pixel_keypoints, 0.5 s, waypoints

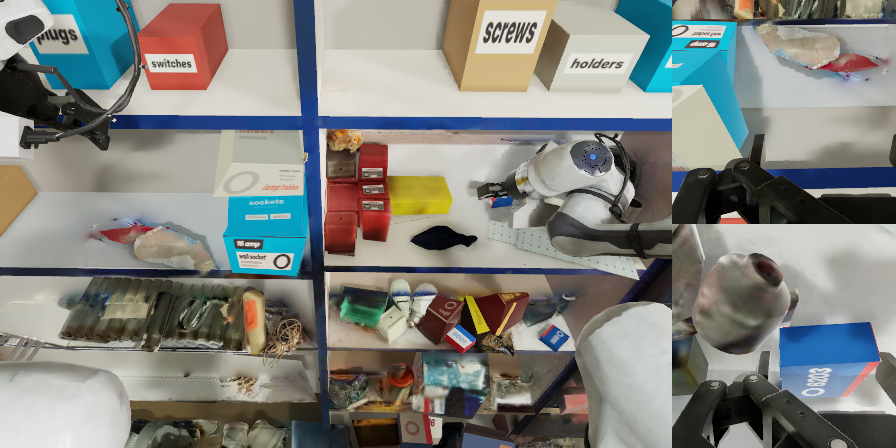R 411 -74 1037, -10 12 99, -99 6 -11, 77. L -357 -108 544, 0 31 95, -100 -3 0, 88. Camera 1035, 0 -72 -69

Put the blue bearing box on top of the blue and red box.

R683436500679450500640455502
